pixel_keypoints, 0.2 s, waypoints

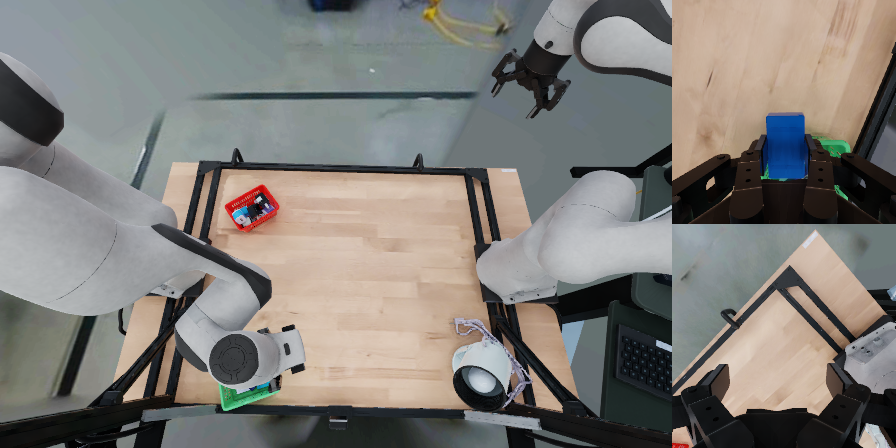R 405 -275 717, -2 41 91, 70 66 -28, 85. L -148 327 757, 0 40 92, 29 88 -38, 31. Camera 930, 2 -41 -91

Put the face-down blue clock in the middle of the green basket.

R708251500 L395732491410737498408723483
